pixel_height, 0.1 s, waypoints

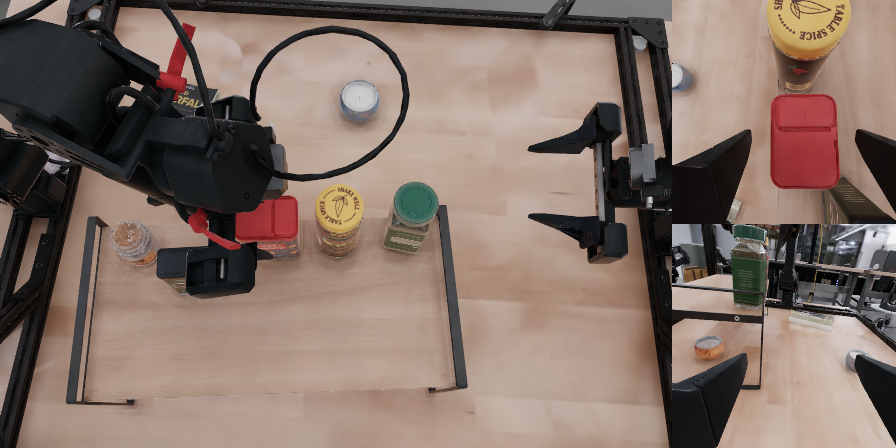R 253 592 261, -99 13 8, 6 -12 99, 80. L -70 521 189, 43 90 2, 4 1 -100, 78. Camera 751, 1 94 33, 100 -1 0

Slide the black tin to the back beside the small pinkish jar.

R539183159500500500500 L237222253500499500501
